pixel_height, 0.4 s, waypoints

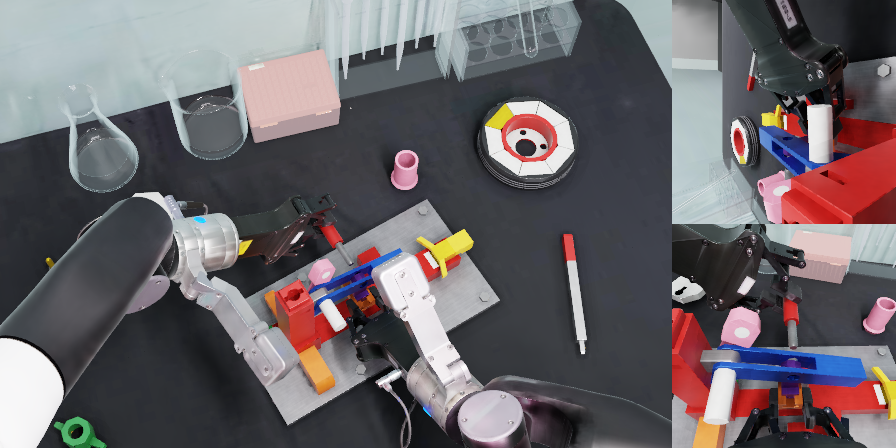R 35 1024 395, -44 52 73, 86 0 52, 22. L -19 986 476, 71 57 41, -49 82 -29, 13. Camera 1089, 0 90 44, 100 0 0

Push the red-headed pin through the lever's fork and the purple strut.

R369304068500500500478 L319224103500500500487
